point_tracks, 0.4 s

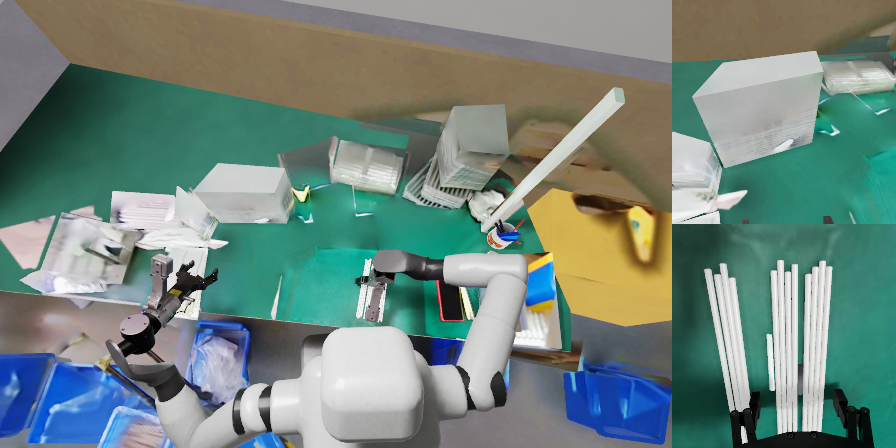R 122 225 1218, -11 38 92, -98 -22 -2, 70. L -391 132 975, 26 -49 83, 95 28 -13, 71. Camera 1227, -2 -39 -92
0: (376.6, 277.8, 1.107)
1: (381.4, 287.8, 1.219)
2: (357.4, 282.6, 1.216)
10: (175.7, 296.4, 0.875)
11: (216.6, 273.6, 0.969)
12: (188.9, 264.4, 0.981)

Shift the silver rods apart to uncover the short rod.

0: (375.1, 277.4, 1.109)
1: (381.6, 287.4, 1.219)
2: (357.4, 282.4, 1.221)
